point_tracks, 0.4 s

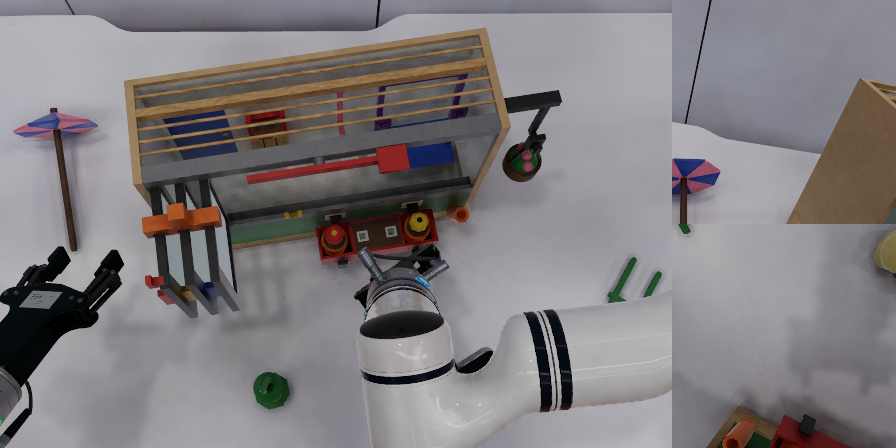R 64 47 777, 7 -13 99, -81 56 14, 45. L -233 38 699, 30 -63 72, 93 4 -36, 53. Camera 868, 0 -30 -96
0: (399.7, 296.4, 0.659)
1: (425.0, 252.1, 0.773)
2: (372.5, 287.4, 0.782)
10: (2.7, 363.9, 0.613)
11: (115.9, 267.2, 0.686)
12: (51.4, 262.5, 0.712)

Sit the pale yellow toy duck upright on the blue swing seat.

0: (393.1, 312.0, 0.660)
1: (426.8, 284.4, 0.777)
2: (375.5, 334.7, 0.780)
10: (2.3, 364.1, 0.613)
11: (115.9, 267.5, 0.686)
12: (50.8, 262.7, 0.712)
